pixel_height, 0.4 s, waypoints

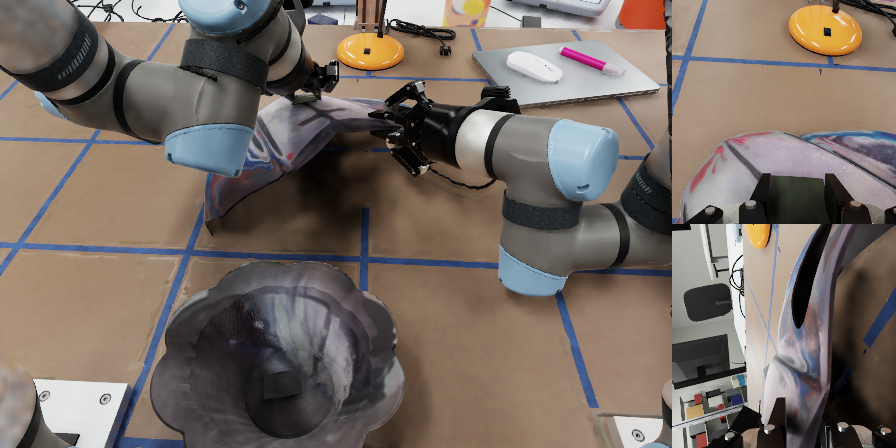R 61 394 572, -61 34 71, 13 93 -34, 22. L -51 373 623, 17 72 67, 99 -12 -11, 38. Camera 481, -1 73 68, 100 1 0

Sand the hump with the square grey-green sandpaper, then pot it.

R379124085499500500478 L295097106507502489463
